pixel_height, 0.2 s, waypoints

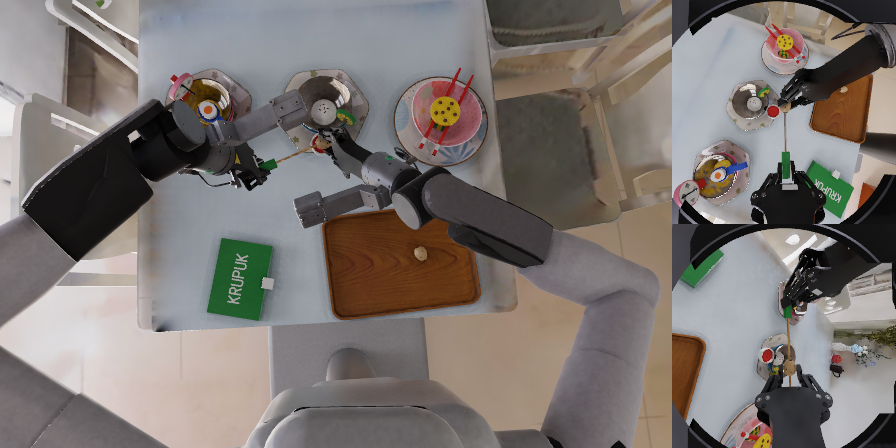R -15 820 272, -52 67 53, -26 -72 65, 24. L -131 821 228, 28 95 13, 40 0 -92, 15. Camera 1012, 0 99 15, 100 0 0

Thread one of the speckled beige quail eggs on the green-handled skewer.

R315149192500499500476 L261168191500500500485
